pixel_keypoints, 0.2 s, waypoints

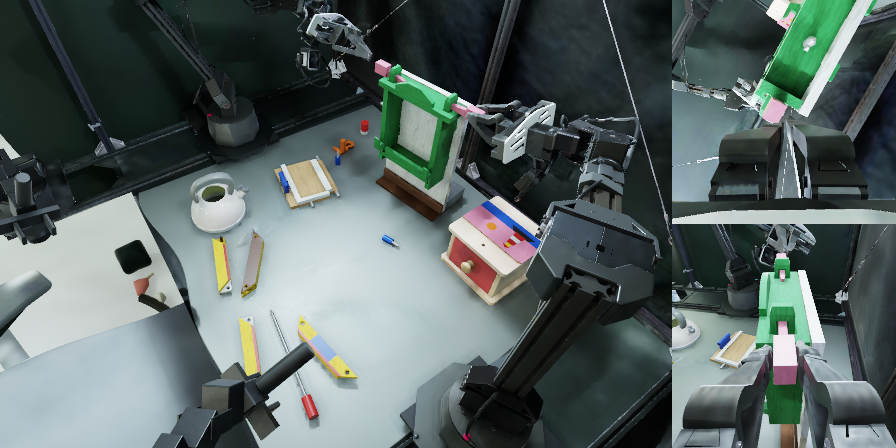R 251 -198 796, -65 -38 65, 74 -51 44, 15. L 63 -355 932, 66 70 -26, 55 -22 81, 0. Camera 794, -1 -65 -76

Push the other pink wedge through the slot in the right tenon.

R702361500636340505643333497 L493201498533251496528250496
